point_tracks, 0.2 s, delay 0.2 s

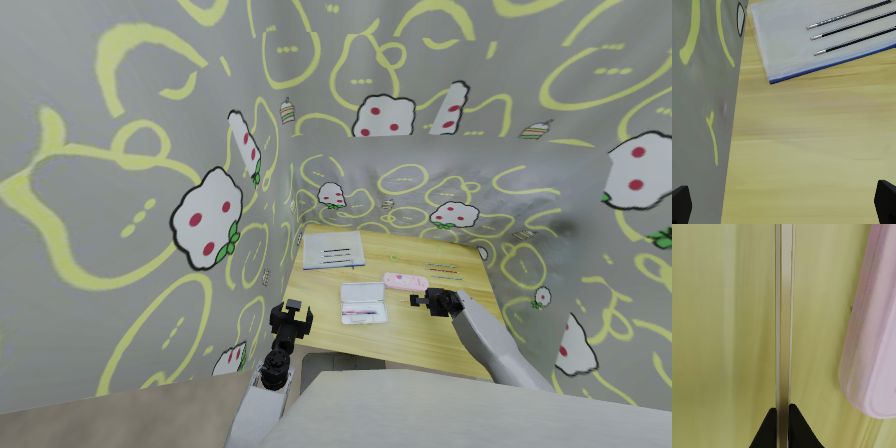R 393 336 805, 0 41 91, 6 -91 41, 6. L -144 296 668, 3 -31 95, 97 23 4, 89. Base. Camera 910, 1 -58 -82
0: (442.2, 301.7, 0.695)
1: (428.2, 305.7, 0.799)
2: (427.4, 299.3, 0.810)
10: (286.0, 337.1, 0.554)
11: (310.6, 310.4, 0.670)
12: (280.4, 304.0, 0.666)
base: (0.000, 0.000, 0.000)

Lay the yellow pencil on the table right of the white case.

0: (467.4, 299.0, 0.707)
1: (450.4, 302.4, 0.813)
2: (449.8, 297.4, 0.821)
10: (286.0, 337.1, 0.554)
11: (310.6, 310.3, 0.670)
12: (280.4, 304.0, 0.666)
